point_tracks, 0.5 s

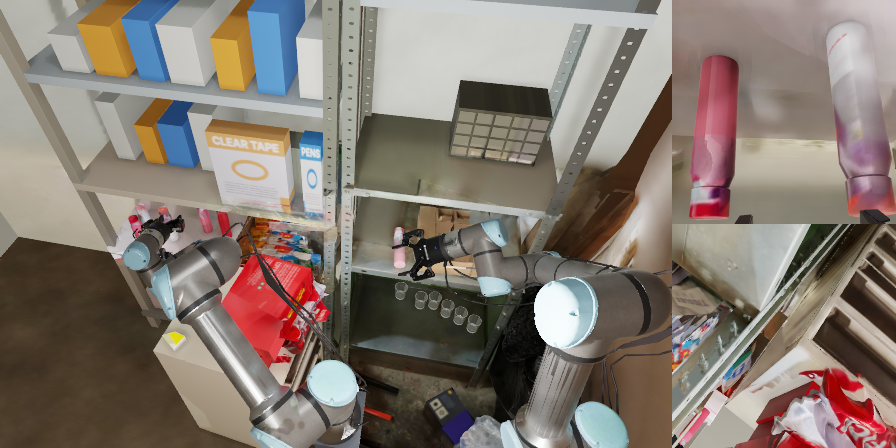R 182 110 1409, -77 29 56, 19 95 -24, 76. L -587 -19 1693, 2 -39 92, -100 1 2, 59. Camera 1297, 0 -68 -74
0: (433.4, 250.6, 1.341)
1: (393.9, 245.5, 1.420)
2: (401.0, 277.1, 1.397)
10: (158.8, 232.2, 1.582)
11: (160.0, 218.6, 1.694)
12: (182.1, 218.5, 1.692)

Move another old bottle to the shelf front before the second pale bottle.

0: (433.4, 250.7, 1.341)
1: (393.9, 245.5, 1.420)
2: (401.0, 277.2, 1.397)
10: (178.1, 225.3, 1.671)
11: (187.8, 211.8, 1.787)
12: (206.6, 216.9, 1.769)
